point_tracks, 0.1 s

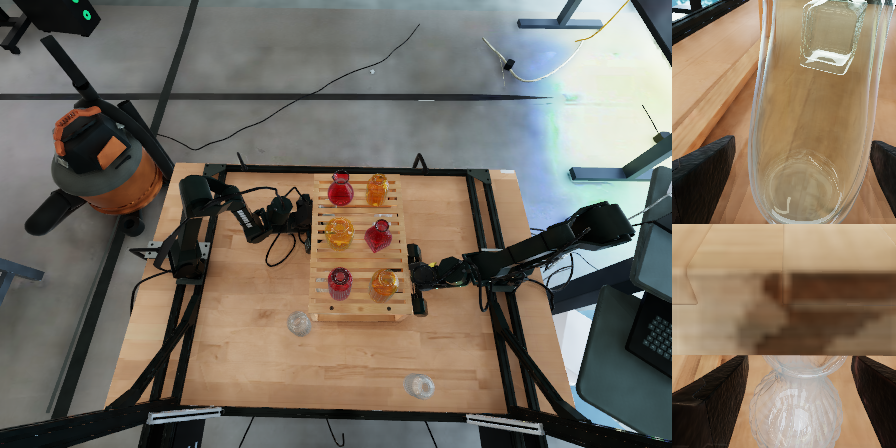R 149 161 850, -91 17 39, 1 -91 42, 58. L -21 -3 989, 92 -3 39, 20 89 -41, 73. Camera 927, 0 -42 -91
0: (435.1, 277.9, 0.803)
1: (391.2, 296.7, 0.833)
2: (389.3, 268.6, 0.866)
10: (293.1, 224.2, 0.942)
11: (332.4, 236.1, 0.970)
12: (326.7, 210.3, 1.008)

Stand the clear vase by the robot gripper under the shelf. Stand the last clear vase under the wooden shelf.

0: (440.6, 277.5, 0.796)
1: (396.1, 296.5, 0.826)
2: (394.0, 268.1, 0.859)
10: (288.6, 224.0, 0.934)
11: (328.4, 236.3, 0.962)
12: (322.8, 209.9, 1.000)
